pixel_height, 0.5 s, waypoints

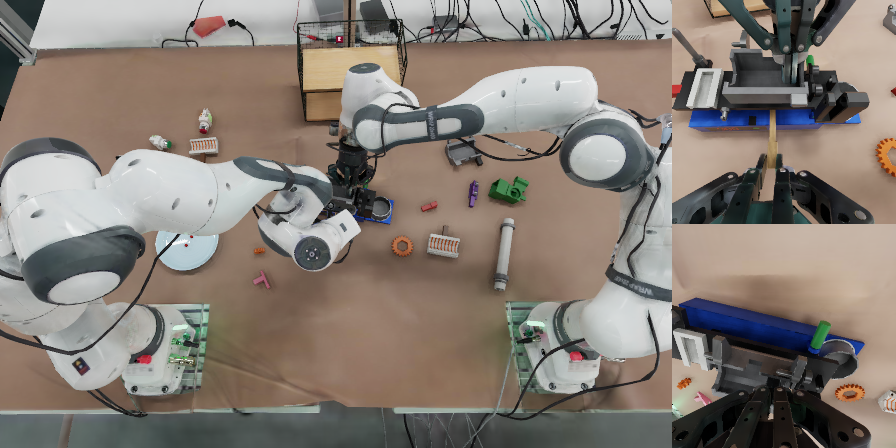R 18 957 435, -7 91 -41, 100 9 3, 0. L -28 991 332, 8 89 44, 98 1 -19, 12. Camera 1055, -2 94 33, 100 2 0

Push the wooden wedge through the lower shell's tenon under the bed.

R347191092499500501499 L332231062500500500488
